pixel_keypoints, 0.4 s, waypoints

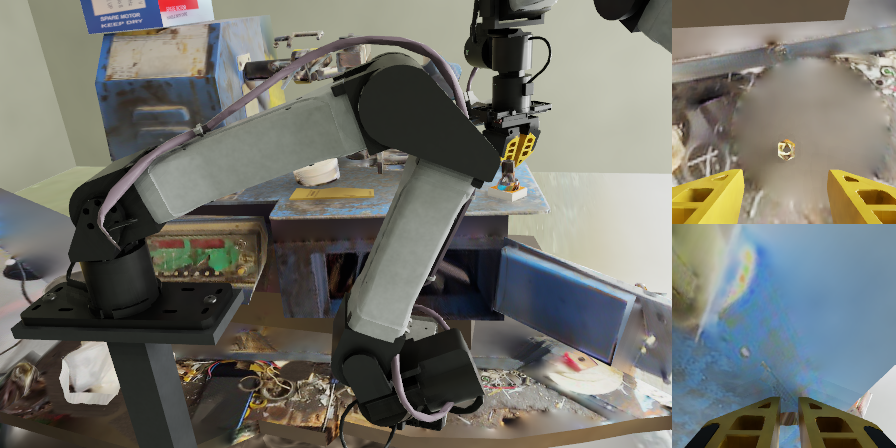R 278 -102 854, 9 92 37, 93 -22 30, 8. L 106 229 724, 30 26 92, 94 7 -33, 42. Camera 545, -9 -91 -40

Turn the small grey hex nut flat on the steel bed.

R674289499658408493687398504 L560756500598757501557745499
